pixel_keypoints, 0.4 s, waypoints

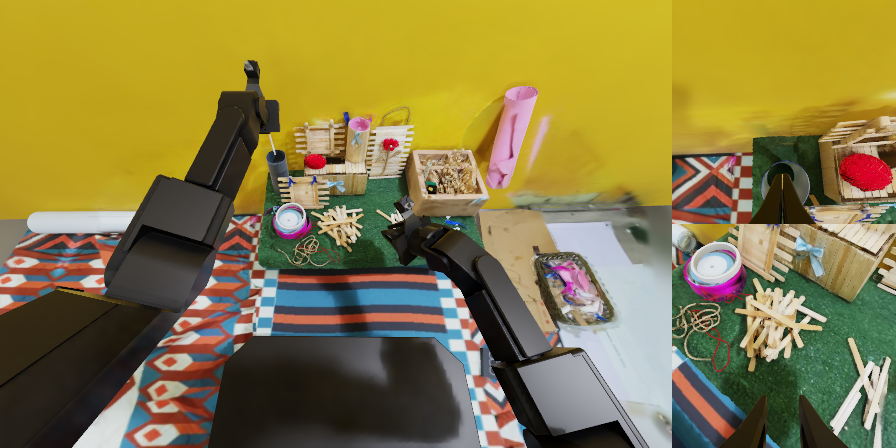R 125 18 606, -49 -19 85, 77 -55 32, 19. L -176 -256 641, -1 -23 97, 100 0 1, 0. Base. Camera 692, 0 -50 -86

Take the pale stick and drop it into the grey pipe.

R592531500545519499559504502 L422364577438373564434373564
